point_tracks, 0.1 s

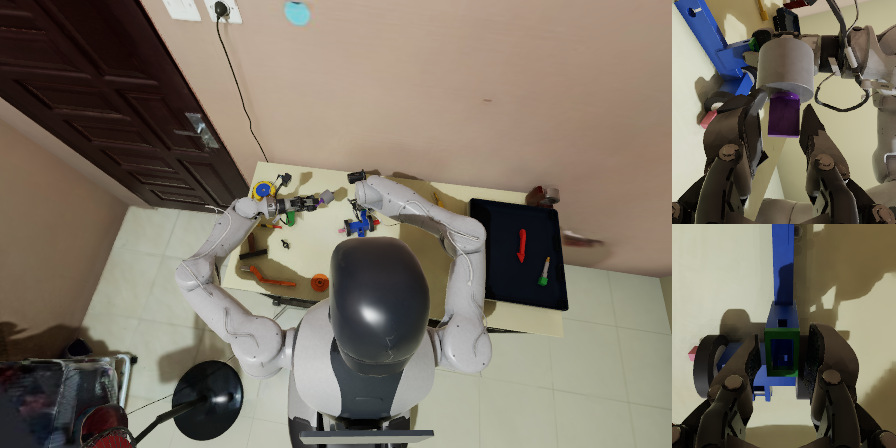R 109 -66 1243, -4 16 99, 98 -20 7, 34. L -77 -82 1153, 97 -14 21, 19 -13 -97, 24. Camera 1227, -1 -34 -94
0: (367.3, 200.4, 1.125)
1: (356.6, 208.8, 1.241)
2: (369.6, 206.2, 1.245)
10: (282.9, 206.0, 1.128)
11: (316.0, 200.8, 1.132)
12: (314.5, 203.2, 1.175)

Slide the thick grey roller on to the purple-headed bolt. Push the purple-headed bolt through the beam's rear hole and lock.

0: (367.1, 200.5, 1.125)
1: (360.6, 208.1, 1.243)
2: (365.5, 207.1, 1.244)
10: (282.9, 206.0, 1.129)
11: (315.6, 201.5, 1.143)
12: (314.9, 202.5, 1.163)
